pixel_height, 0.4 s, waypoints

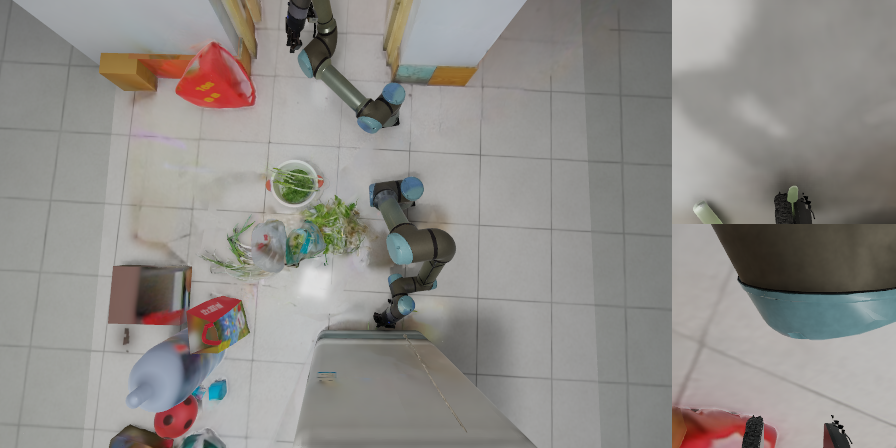R -208 1110 891, -32 94 -12, 37 1 -93, 32. L 228 1423 -441, -28 79 -54, 89 0 -46, 3. Camera 1446, 0 100 7, 100 0 0

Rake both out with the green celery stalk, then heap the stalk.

R291047336500500500499 L379324022500515500497
